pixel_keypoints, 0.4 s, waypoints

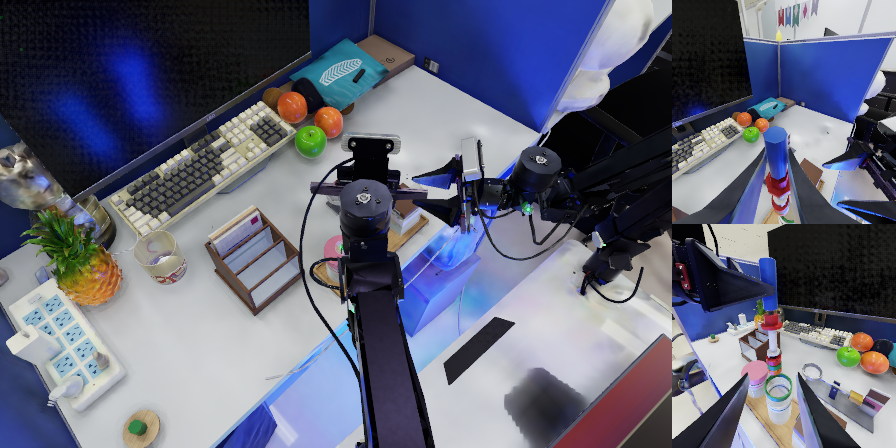R 144 -60 724, -100 -7 7, 10 -82 56, 45. L 55 -103 657, 10 -75 65, 99 7 -7, 22. Camera 766, 0 -56 -83

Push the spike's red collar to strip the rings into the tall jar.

R651456499582468501581429497 L537486513549405510538403509
